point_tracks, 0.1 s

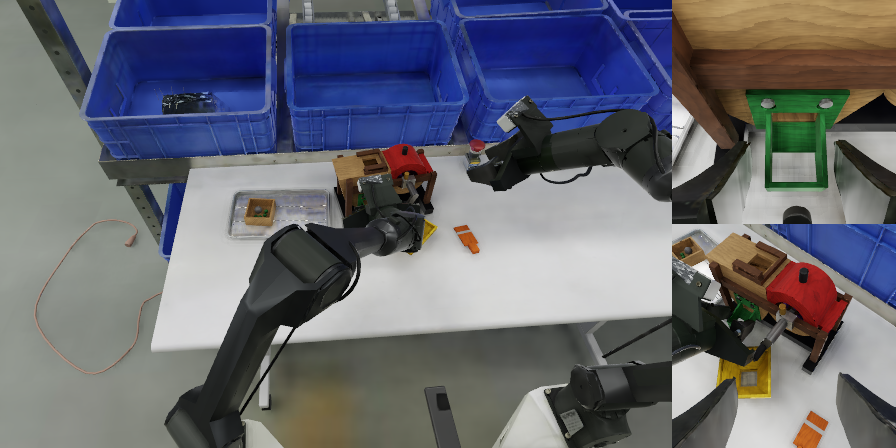R 260 -105 709, -55 3 84, 66 -59 46, 59. L 79 -29 888, -18 -18 97, 97 -18 14, 48. Camera 733, 0 -63 -78
0: (551.3, 152.3, 0.608)
1: (472.2, 176.4, 0.691)
2: (494.3, 152.9, 0.727)
10: (388.2, 219.9, 0.772)
11: (386.5, 207.9, 0.893)
12: (356.8, 213.5, 0.883)

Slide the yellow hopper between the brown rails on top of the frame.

0: (536.8, 156.0, 0.597)
1: (464.2, 169.4, 0.698)
2: (495.5, 142.6, 0.714)
10: (391.4, 221.5, 0.737)
11: (390.1, 212.3, 0.859)
12: (358.9, 216.7, 0.849)
